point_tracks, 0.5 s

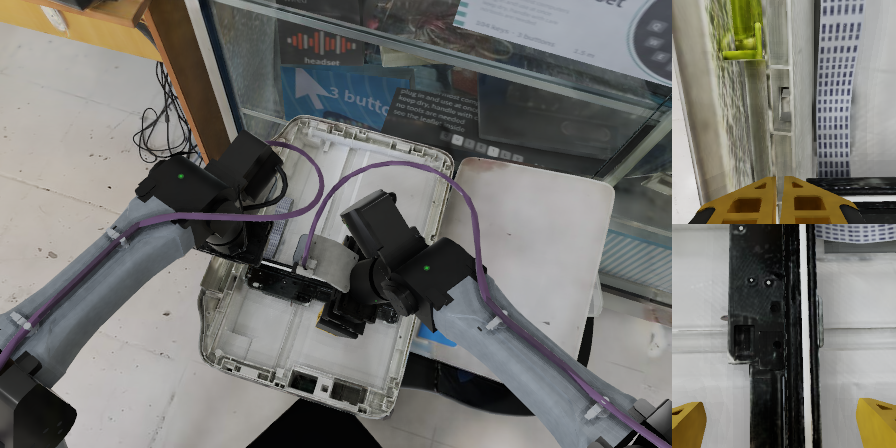R -4 93 753, -51 21 84, 29 -87 39, 73. L -136 30 778, 3 23 97, 95 30 -10, 0. Camera 866, 1 -40 -92
0: (382.7, 279.1, 0.653)
1: (323.7, 320.3, 0.735)
2: (342.7, 259.9, 0.771)
10: (223.4, 225.6, 0.661)
11: (249.2, 246.7, 0.777)
12: (236.5, 242.6, 0.779)

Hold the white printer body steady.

0: (382.9, 285.2, 0.668)
1: (328.4, 315.0, 0.756)
2: (341.8, 274.8, 0.781)
10: (224.1, 229.7, 0.670)
11: (249.5, 250.0, 0.785)
12: (236.9, 245.9, 0.787)
